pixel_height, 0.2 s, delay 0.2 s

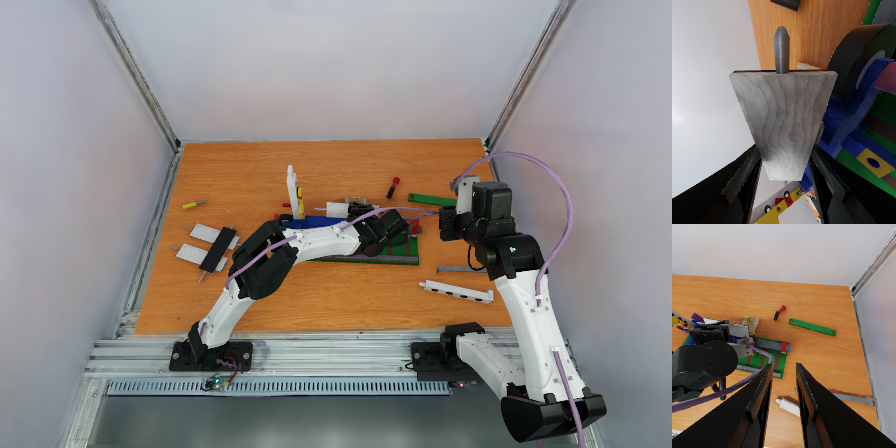R 258 667 437, -11 65 75, 99 1 14, 23. L 52 838 550, -20 49 85, -6 86 -51, 46. Camera 944, 0 85 52, 100 0 0

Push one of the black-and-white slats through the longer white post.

R448212278500500500501 L348211110500500500489
